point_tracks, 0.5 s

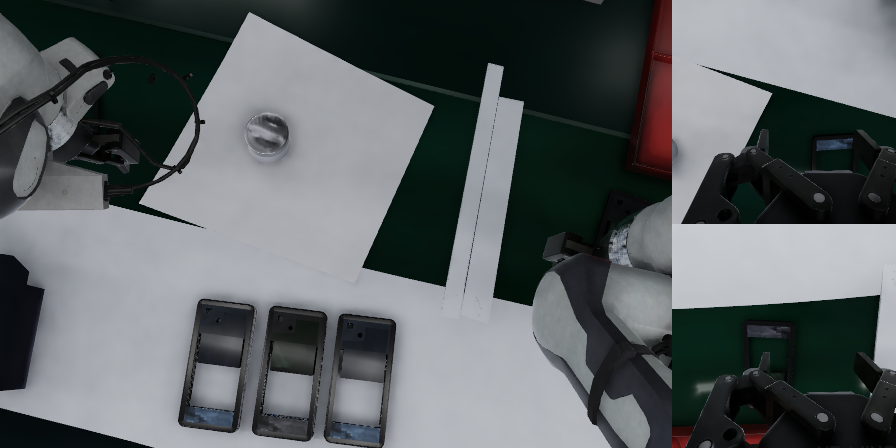R 326 62 829, 4 19 98, -95 -31 10, 88. L -321 -75 854, -2 23 97, -100 1 -3, 88. Camera 898, 0 -21 -98
0: (630.4, 259.7, 0.711)
1: (634.4, 286.5, 0.824)
2: (550.6, 259.4, 0.834)
10: (54.9, 133.1, 0.738)
11: (49.5, 167.1, 0.853)
12: (132.8, 166.5, 0.856)

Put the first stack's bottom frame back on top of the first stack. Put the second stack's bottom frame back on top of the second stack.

0: (668.1, 235.1, 0.725)
1: (662.9, 266.8, 0.839)
2: (581.4, 238.8, 0.846)
10: (33.3, 76.3, 0.766)
11: (33.1, 119.1, 0.882)
12: (113.4, 115.3, 0.883)
